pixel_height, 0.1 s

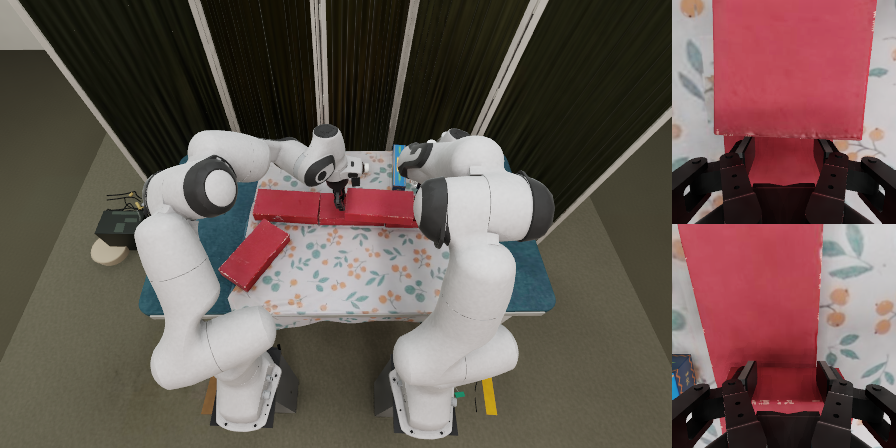R 283 1009 691, -18 98 -4, -6 -5 -100, 51. L 19 1017 720, 15 99 -3, -6 -2 -100, 51. Camera 1103, 0 85 52, 100 0 0

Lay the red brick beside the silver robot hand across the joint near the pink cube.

R419203081505500500500 L346199088502501498501
